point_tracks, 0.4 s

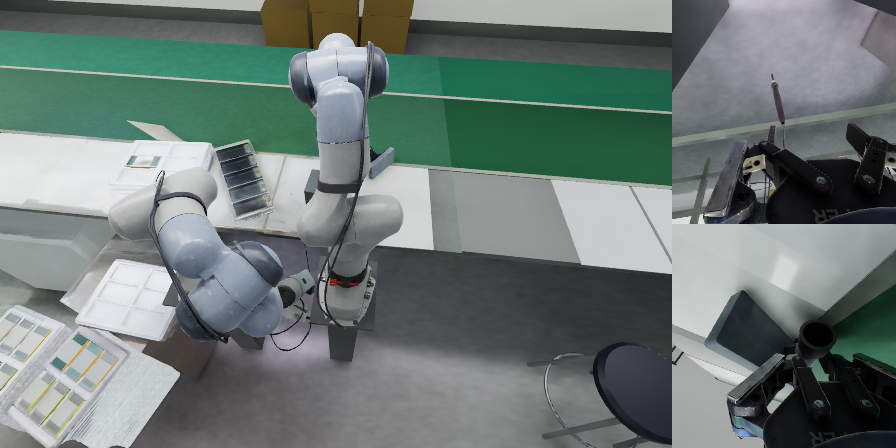R 166 -280 1309, 69 46 56, -23 -59 77, 26. L -159 244 1274, -1 8 100, -98 -22 1, 88. Camera 941, 0 -57 -82
0: (357.1, 139.2, 1.242)
1: (377.7, 159.1, 1.292)
2: (374.1, 154.5, 1.327)
10: (292.9, 287.5, 1.155)
11: (283.8, 281.2, 1.275)
12: (309.7, 286.9, 1.274)

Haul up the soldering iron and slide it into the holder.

0: (357.1, 139.2, 1.242)
1: (376.7, 157.8, 1.301)
2: (375.1, 155.8, 1.317)
10: (296.6, 288.7, 1.189)
11: (290.1, 281.1, 1.313)
12: (315.2, 286.3, 1.304)
